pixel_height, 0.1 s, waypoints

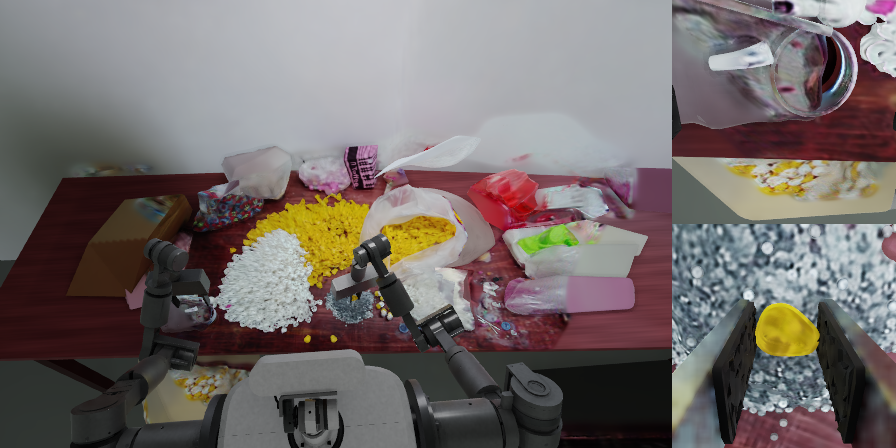R 50 1201 599, -4 100 8, 93 0 38, 25. L -500 1114 540, 0 100 -1, 100 0 6, 94. Camera 1252, -1 79 62, 100 1 0

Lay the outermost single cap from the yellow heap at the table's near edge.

R356320046500500499495 L193302139500500500500
